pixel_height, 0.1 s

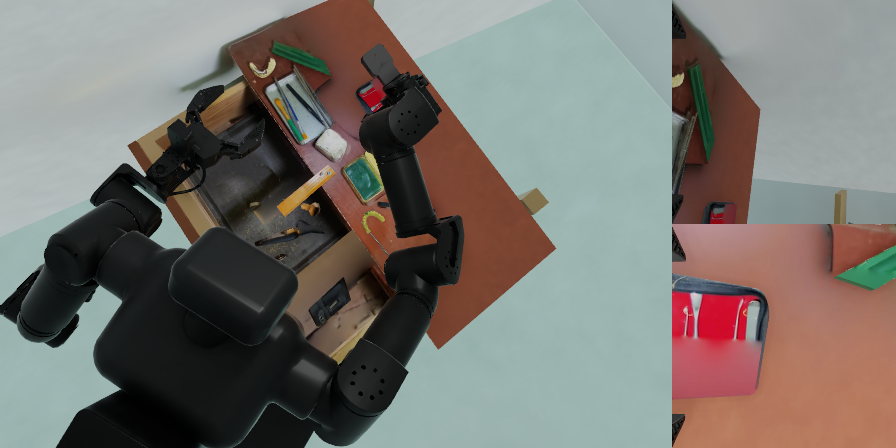R 110 1338 390, -16 96 22, 77 -1 63, 106. L -192 1242 371, 61 28 74, 77 1 -64, 108. Camera 1539, 0 100 8, 100 0 0

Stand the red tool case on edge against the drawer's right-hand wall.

R386105194499501501501
